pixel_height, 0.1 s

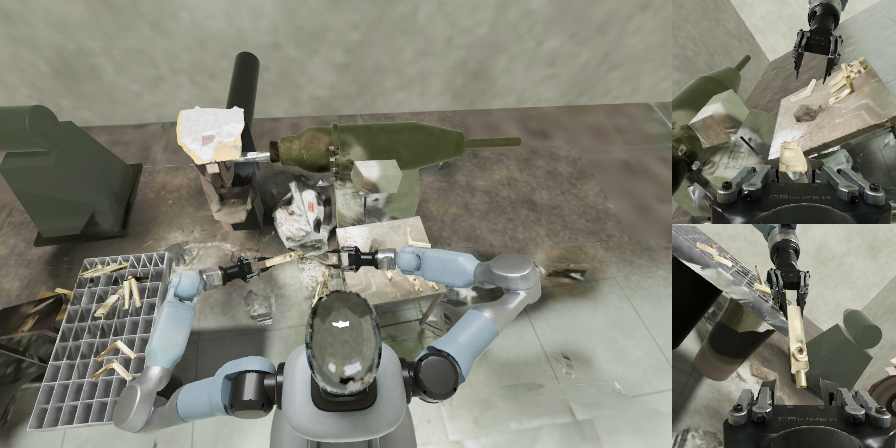R -43 1153 612, -96 25 15, -4 -63 78, 45. L -248 1148 597, 81 35 47, 23 54 -81, 27. Camera 1352, -1 83 55, 100 1 0

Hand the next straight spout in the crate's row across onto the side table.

R327257202502499501501 L289260211509517504473
